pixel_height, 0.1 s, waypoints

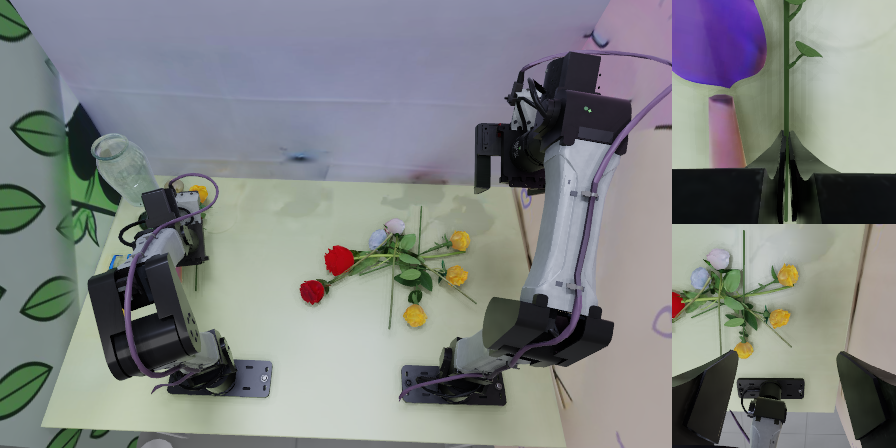R 289 569 419, 1 89 46, 100 1 -4, 87. L -314 852 426, -7 87 49, 99 1 12, 2. Camera 870, 0 86 52, 100 0 0

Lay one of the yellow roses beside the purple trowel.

R504187301 L199257013500503499498
